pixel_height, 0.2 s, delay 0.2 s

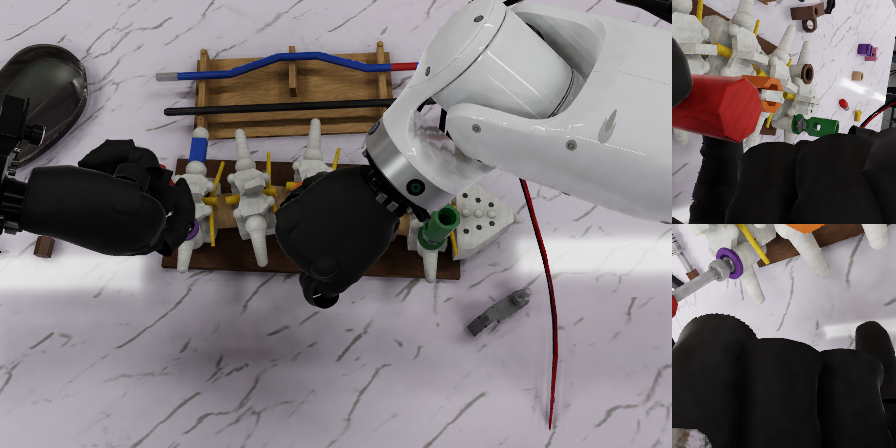R -15 577 195, 2 99 12, 91 -7 41, 43, tips -26 -113 211, -14 -165 206, -24 -125 103, -9 -127 94, 10 -120 89. L -168 528 242, 14 79 59, 95 6 -31, 20, tips -1 146 194, 2 164 186, -15 136 94, 0 135 82, 16 127 79. Camera 700, -2 93 36, 100 2 0

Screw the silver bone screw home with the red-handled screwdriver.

R392231153498498499502t501500500i500500500 L157173196500500500485t500500500i500500500
